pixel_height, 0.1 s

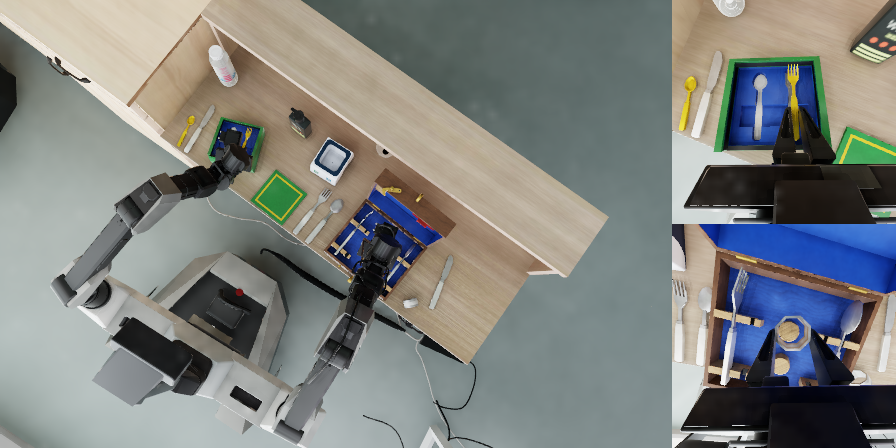R 133 1403 109, 23 85 47, 91 -1 -41, 39. L -272 1431 392, 16 72 68, 97 2 -25, 9. Camera 1499, 0 99 12, 100 0 0

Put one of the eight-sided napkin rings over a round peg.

R380244090499499501462 L242149068500500500491
